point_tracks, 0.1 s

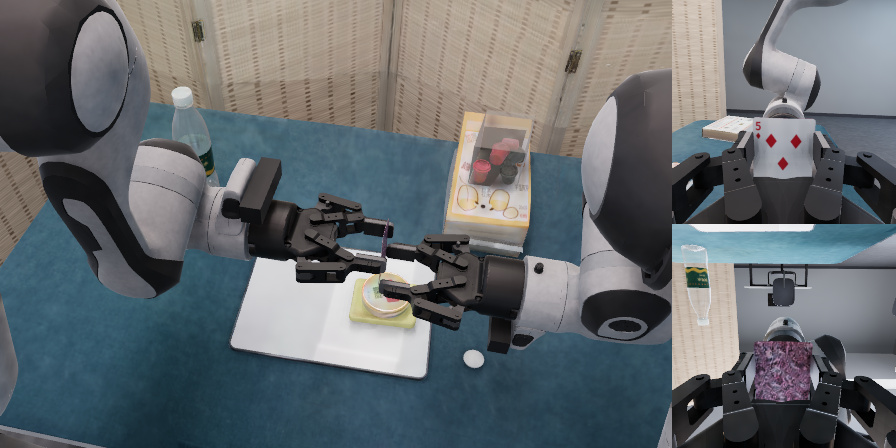R 76 58 847, -98 -15 14, -21 73 -66, 50. L 51 27 821, 98 15 -13, -20 69 -69, 50. Camera 851, 0 -67 -74
0: (491.0, 285.6, 0.830)
1: (399.4, 249.3, 0.870)
2: (391.3, 291.7, 0.824)
10: (282.7, 231.0, 0.837)
11: (372.6, 266.9, 0.796)
12: (381.6, 226.2, 0.845)

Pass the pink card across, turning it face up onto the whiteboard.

0: (491.0, 285.6, 0.830)
1: (400.6, 242.8, 0.877)
2: (389.8, 298.9, 0.816)
10: (283.0, 230.8, 0.837)
11: (375.5, 254.5, 0.810)
12: (379.4, 237.2, 0.831)
